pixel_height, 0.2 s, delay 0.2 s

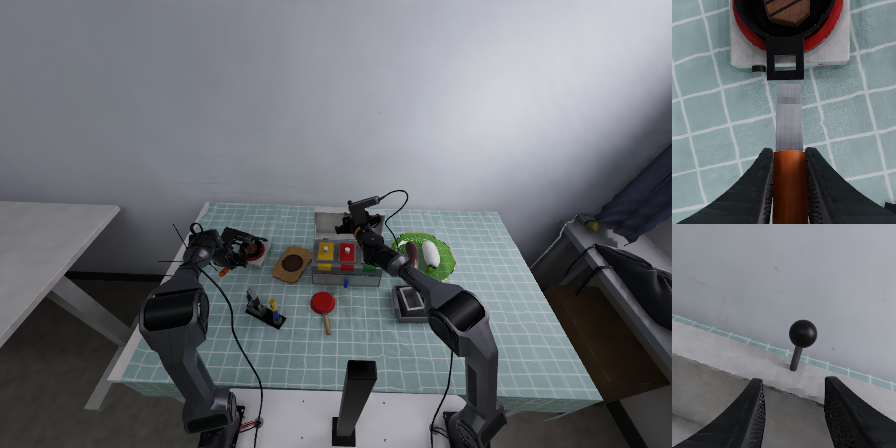R 69 617 650, -18 32 93, 95 -18 25, 33. L -332 750 540, -2 93 36, 96 12 -25, 17. Camera 865, 2 71 70, 100 -2 0

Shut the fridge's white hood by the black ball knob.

R353209267504501502501 L230264109491496484485
